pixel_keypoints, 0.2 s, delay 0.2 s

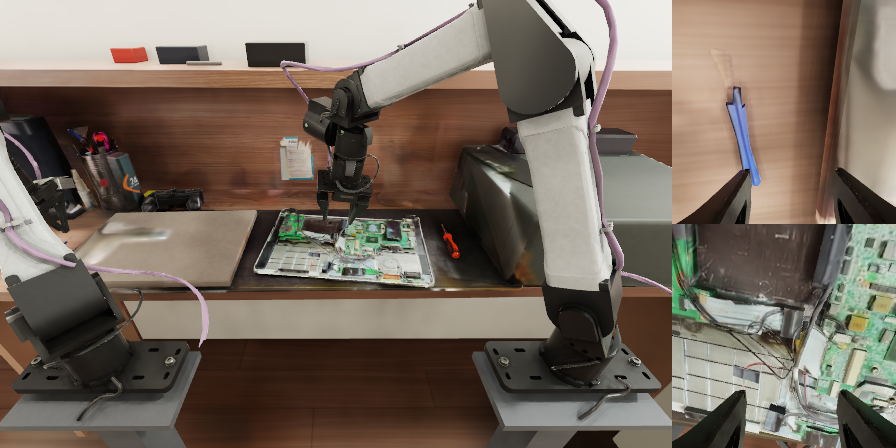R 4 -13 637, -15 78 61, 99 9 12, 47. L -594 11 649, 19 79 58, 98 -20 -6, 41. Camera 417, 0 -84 -54

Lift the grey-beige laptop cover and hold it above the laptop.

R442418488408479484444494504 L178437501249493493226510517
